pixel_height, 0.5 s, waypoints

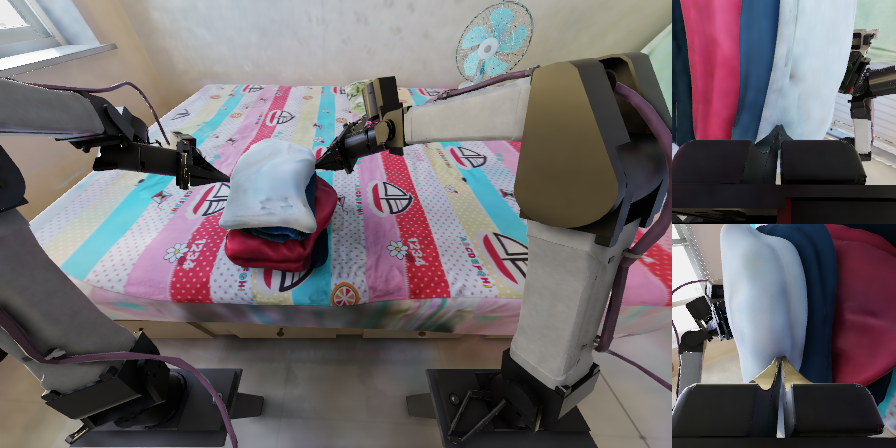R -52 287 448, -84 46 30, 44 89 -13, 0. L -258 292 400, 80 46 39, 39 -89 24, 0. Camera 468, 0 75 66, 100 0 0

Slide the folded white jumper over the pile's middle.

R338164196505513499522 L199172198510492503522
